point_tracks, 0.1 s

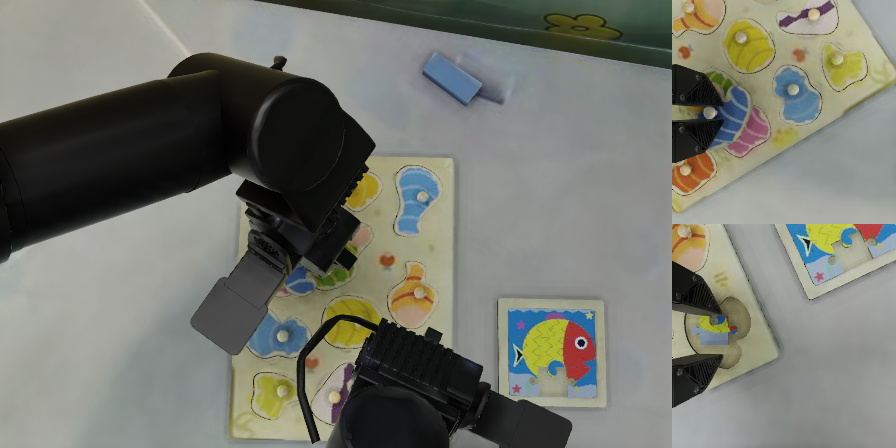R 66 166 993, -1 21 98, -43 88 -19, 36. L -29 29 996, -2 20 98, -82 -56 10, 11. Camera 1035, 0 -20 -98
0: (412.0, 386.3, 0.876)
1: (414.0, 366.2, 0.999)
2: (390.5, 418.4, 0.988)
10: (305.0, 229.0, 0.878)
11: (293.3, 244.0, 0.997)
12: (319.2, 261.9, 0.994)

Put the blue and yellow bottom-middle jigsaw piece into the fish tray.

0: (410.8, 383.4, 0.875)
1: (413.8, 362.6, 0.998)
2: (390.5, 414.6, 0.988)
10: (303.6, 226.7, 0.879)
11: (293.4, 242.8, 0.997)
12: (316.9, 259.2, 0.995)
